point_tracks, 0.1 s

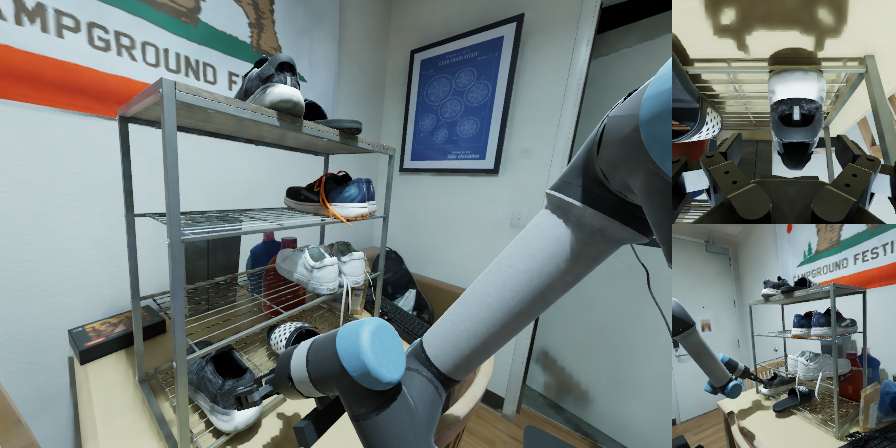R -133 291 464, -63 50 59, -65 7 -75, 85. Camera 515, 6 -98 -16
0: (299.2, 371.0, 0.392)
1: (286.8, 366.7, 0.503)
2: (237.1, 397.4, 0.424)

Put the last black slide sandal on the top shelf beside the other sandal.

0: (329.1, 347.9, 0.449)
1: (309.6, 351.9, 0.555)
2: (269.4, 372.2, 0.475)
